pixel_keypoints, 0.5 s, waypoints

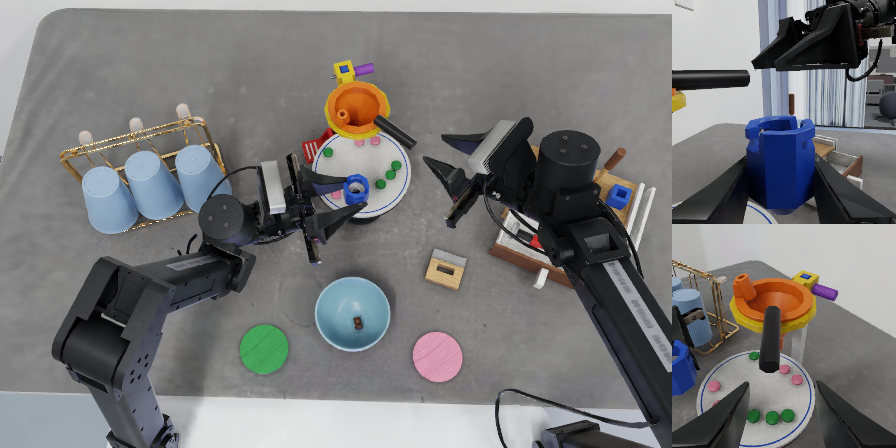R 141 -98 794, -70 -43 57, 64 -73 24, 38. L 28 -43 838, 96 -27 -7, 23 91 -35, 34. Camera 976, -2 -37 -93

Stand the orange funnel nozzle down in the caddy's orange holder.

R669440496578410491607362492 L439486498520460505517441491
